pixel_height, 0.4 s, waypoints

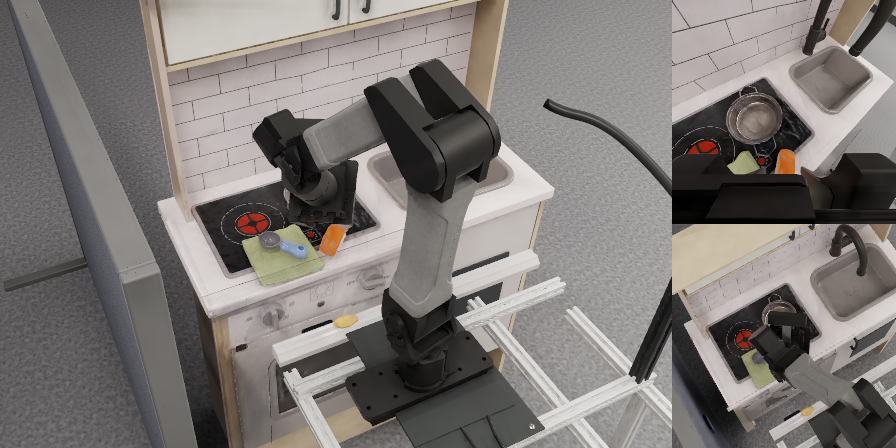R -3 797 886, 22 74 63, 97 -11 -21, 52. Camera 847, 1 67 74, 100 -1 0

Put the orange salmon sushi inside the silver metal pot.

R331235029495498499499
